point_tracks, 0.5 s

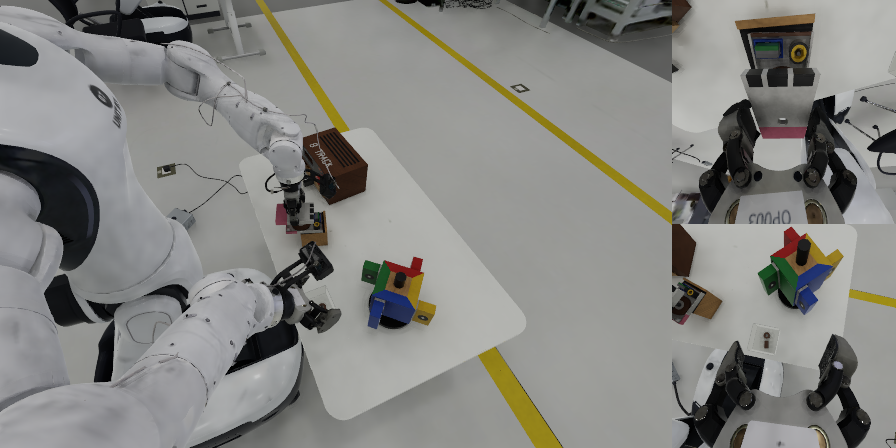R -28 161 699, 62 8 78, 57 64 -51, 110. L -122 -35 964, 0 62 78, 5 78 -62, 73. Camera 865, 0 -62 -78
0: (281.2, 304.8, 0.605)
1: (307.1, 276.8, 0.732)
2: (340.1, 322.6, 0.665)
10: (290.9, 183.2, 0.870)
11: (294.7, 224.4, 0.936)
12: (295.5, 200.7, 0.993)

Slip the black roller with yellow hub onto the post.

0: (281.1, 304.9, 0.605)
1: (307.0, 276.7, 0.732)
2: (340.1, 322.7, 0.665)
10: (296.6, 184.4, 0.875)
11: (300.1, 224.4, 0.943)
12: (300.6, 202.5, 0.996)
